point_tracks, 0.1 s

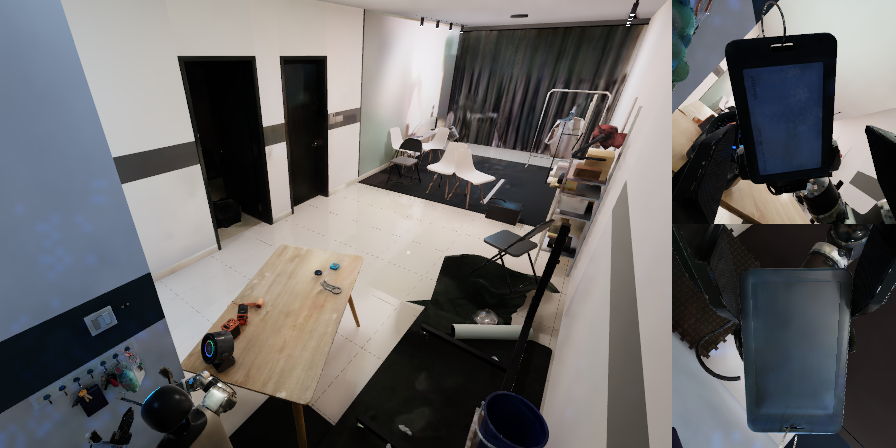R -733 696 1210, -75 14 -64, 54 -43 -72, 68. L -766 701 1174, 14 -88 45, 57 -30 -77, 79. Camera 1369, 0 -88 -47
0: (178.9, 389.8, 1.287)
1: (144.3, 405.0, 1.242)
2: (146.6, 404.7, 1.178)
10: (116.0, 450.6, 1.120)
11: (131.6, 414.1, 1.136)
12: (129.9, 409.8, 1.212)

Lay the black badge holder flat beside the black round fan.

0: (187.8, 388.9, 1.291)
1: (154.5, 402.4, 1.242)
2: (154.8, 403.5, 1.205)
10: (113.7, 456.8, 1.113)
11: (129.8, 419.2, 1.133)
12: (128.0, 415.6, 1.208)
